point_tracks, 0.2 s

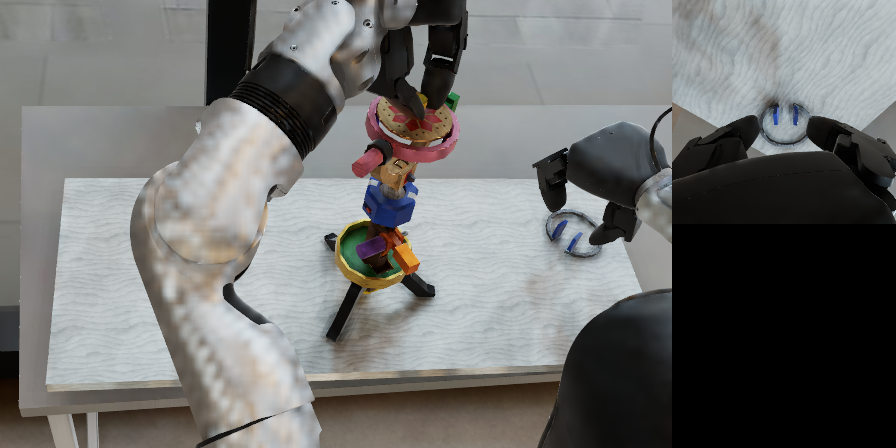R 252 -5 914, -13 63 77, -67 -62 40, 41, tips -22 74 125, -21 123 117, -53 60 56. L 65 -94 691, 5 79 61, 60 -51 62, 12, tips 1 73 125, 0 91 128, 42 40 58. Camera 780, 14 -61 -78
0: (620.0, 138.5, 0.821)
1: (599.9, 237.3, 0.901)
2: (554.4, 201.4, 0.926)
3: (-0.022, 0.074, 0.125)
4: (-0.021, 0.123, 0.117)
5: (-0.053, 0.060, 0.056)
10: (420.0, -43.4, 0.618)
11: (429.0, 96.6, 0.701)
12: (407.2, 113.8, 0.681)
13: (0.001, 0.073, 0.125)
14: (0.000, 0.091, 0.128)
15: (0.042, 0.040, 0.058)

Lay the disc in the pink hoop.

0: (620.1, 138.5, 0.821)
1: (598.5, 236.2, 0.902)
2: (555.9, 202.6, 0.925)
10: (419.4, -38.8, 0.619)
11: (425.1, 103.0, 0.699)
12: (411.5, 113.9, 0.686)
13: (0.001, 0.072, 0.126)
14: (0.000, 0.092, 0.128)
